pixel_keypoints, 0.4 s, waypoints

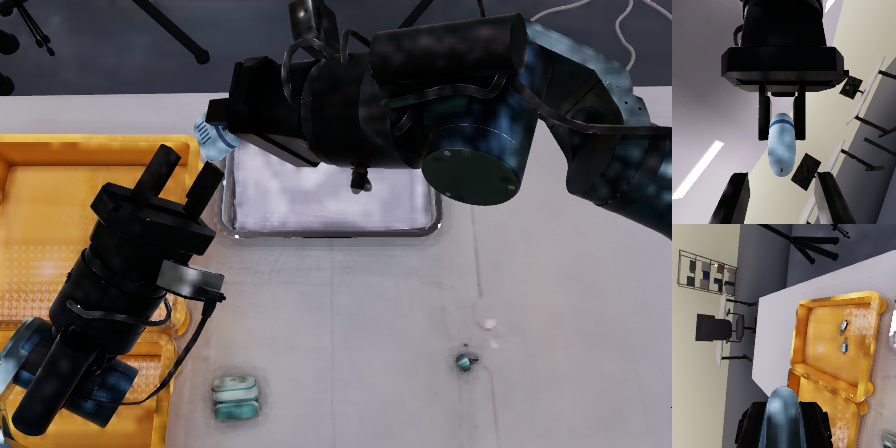R -94 -96 542, -83 -6 55, 53 22 82, 23. L -139 -51 560, 54 -83 -15, 54 21 81, 46. Camera 860, 0 -39 -92

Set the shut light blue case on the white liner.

R525301690434279699446287659 L288578500377439503321408497
